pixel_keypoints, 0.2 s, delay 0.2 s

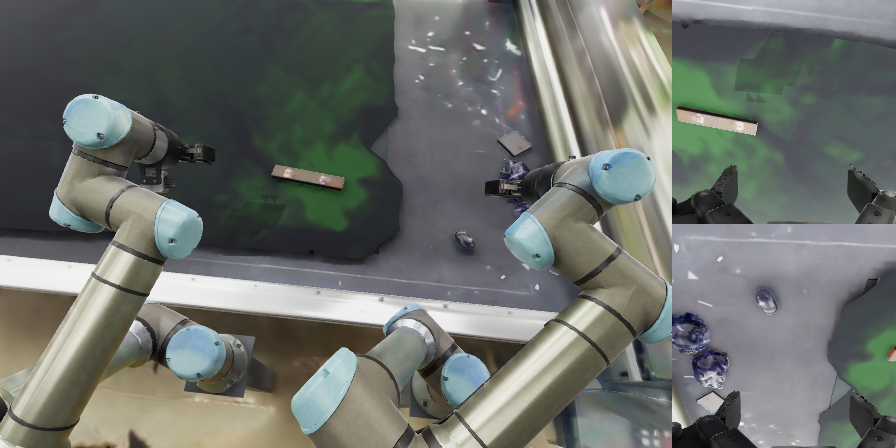R 381 -69 781, -1 -2 100, -100 -8 -1, 88. L -330 -146 803, 2 -1 100, -100 0 2, 88. Camera 1070, 2 -46 -89

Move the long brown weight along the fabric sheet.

L385385650378418621415398635
